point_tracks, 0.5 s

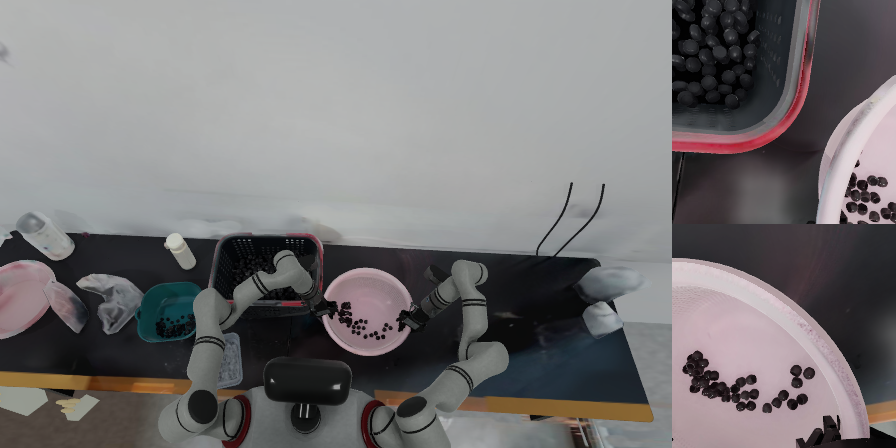R 210 333 1256, -45 62 64, 83 56 4, 6. L -22 295 1274, 31 58 75, 94 -28 -18, 6. Camera 1434, 2 -54 -84
0: (425.2, 311.2, 1.180)
1: (399.2, 327.3, 1.256)
2: (405.9, 331.8, 1.257)
10: (315.9, 299.8, 1.183)
11: (332.9, 315.2, 1.271)
12: (325.2, 317.1, 1.276)

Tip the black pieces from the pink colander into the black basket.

0: (423.1, 302.5, 1.162)
1: (398.0, 319.9, 1.239)
2: (403.4, 323.2, 1.240)
10: (311.5, 295.7, 1.158)
11: (328.4, 310.5, 1.249)
12: (322.5, 312.2, 1.252)
